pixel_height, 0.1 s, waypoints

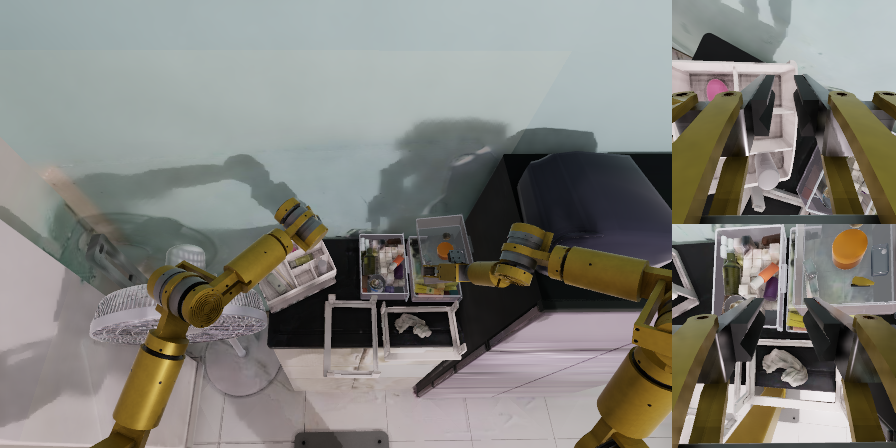R 279 1040 449, -16 90 41, 99 15 5, 34. L -65 1100 609, 8 92 39, 86 -26 43, 17. Camera 1273, 1 87 50, 100 -1 0

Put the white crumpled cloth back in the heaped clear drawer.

R433271232500499500501 L310230171499500500499
